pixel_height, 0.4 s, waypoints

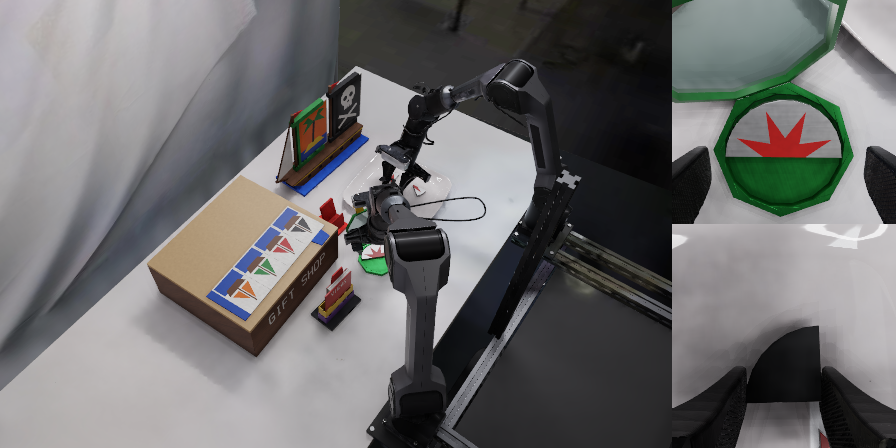R 148 1126 994, -31 88 -36, -75 1 67, 39. L 100 1104 791, 1 98 20, 98 -5 21, 86. Camera 1158, 0 79 61, 100 0 0

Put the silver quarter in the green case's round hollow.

R393182050501499501491 L378245054500500500499
